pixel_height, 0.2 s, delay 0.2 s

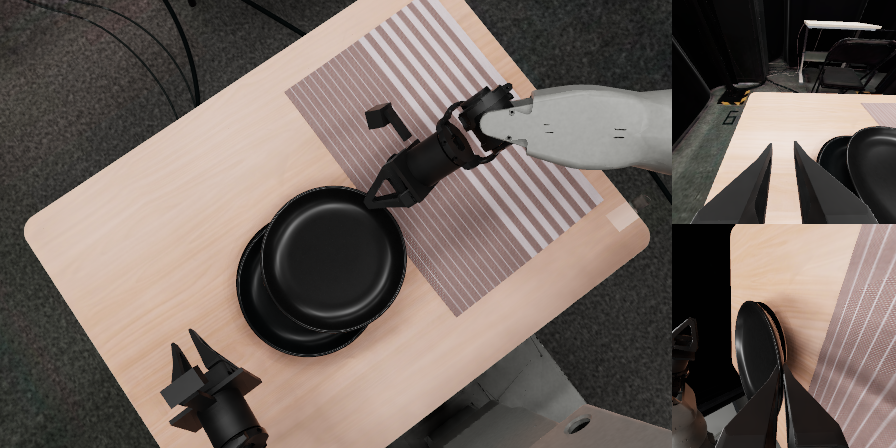R 64 840 173, -67 65 -35, 44 73 52, 5. L -179 773 -29, -54 37 75, 80 -3 59, 25. Camera 917, 1 99 16, 100 -1 0

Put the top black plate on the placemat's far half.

R386158094495508508495 L189343145500500500501
